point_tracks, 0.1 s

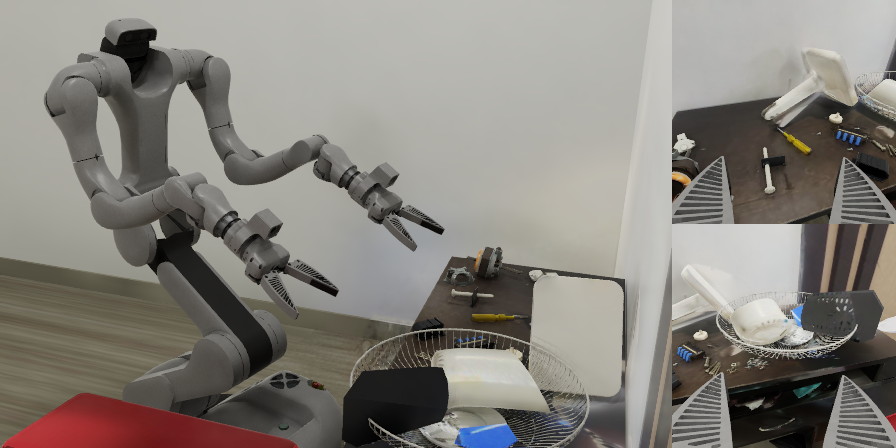R -43 158 1517, 72 59 -36, -59 27 -76, 119. L 225 35 1853, 72 59 -36, -60 29 -74, 119. Base. Camera 820, 0 -94 -34
0: (273.6, 265.6, 1.560)
1: (335.0, 290.3, 1.570)
2: (292.7, 314.2, 1.464)
10: (390.6, 209.6, 1.896)
11: (412.1, 246.7, 1.802)
12: (440.8, 229.7, 1.905)
base: (0.000, 0.000, 0.000)

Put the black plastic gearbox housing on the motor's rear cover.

0: (273.5, 265.7, 1.560)
1: (335.0, 290.3, 1.570)
2: (292.7, 314.3, 1.464)
10: (390.5, 209.6, 1.896)
11: (412.0, 246.6, 1.802)
12: (440.8, 229.7, 1.905)
base: (0.010, -0.001, -0.012)
